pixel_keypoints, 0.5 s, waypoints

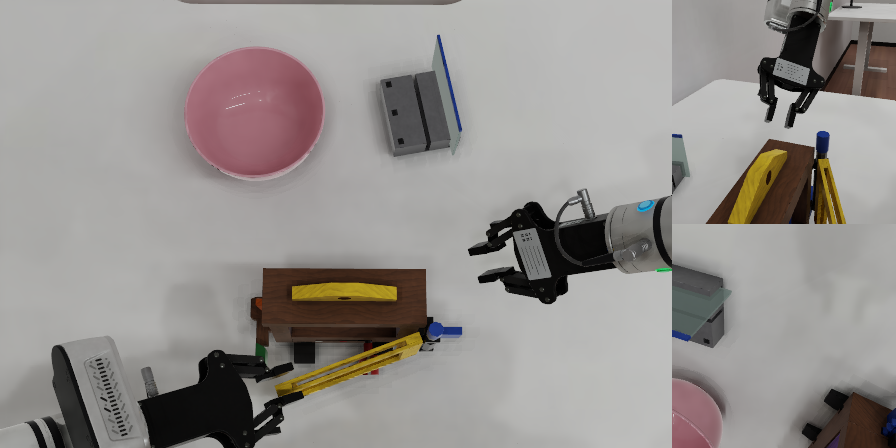R 144 35 834, -68 17 72, 34 94 10, 20. L -48 144 795, 81 -16 56, 35 90 -25, 19. Camera 950, 0 -27 -96

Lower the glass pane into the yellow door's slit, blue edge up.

R722440502636456529662491532 L323797501454776500438706501
